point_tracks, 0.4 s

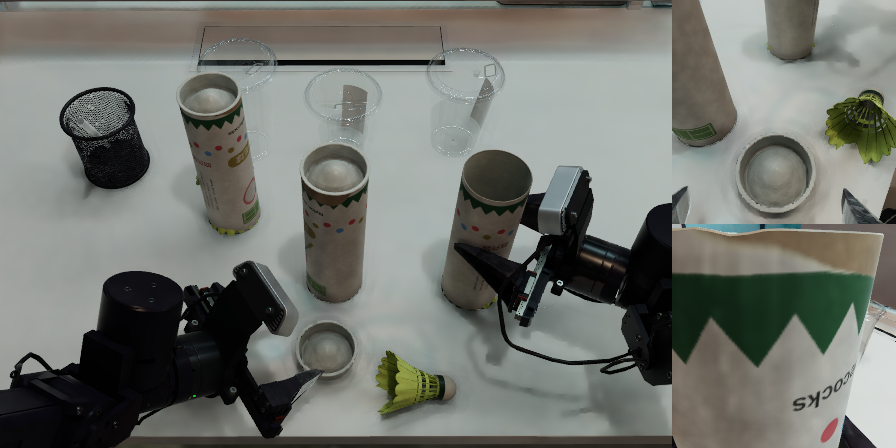R 149 2 724, -88 -35 32, 47 -72 51, 64. L -45 118 698, 72 -7 69, 54 68 -49, 84. Camera 702, -1 -59 -81
0: (595.4, 268.7, 0.687)
1: (464.3, 256.1, 0.703)
2: (493.8, 197.5, 0.746)
10: (186.1, 368.0, 0.616)
11: (318.2, 383.6, 0.672)
12: (265.4, 303.7, 0.724)

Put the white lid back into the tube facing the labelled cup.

0: (595.6, 268.7, 0.687)
1: (472.0, 241.3, 0.713)
2: (487.2, 211.1, 0.736)
10: (187.3, 370.7, 0.618)
11: (318.9, 387.4, 0.674)
12: (266.5, 307.4, 0.727)
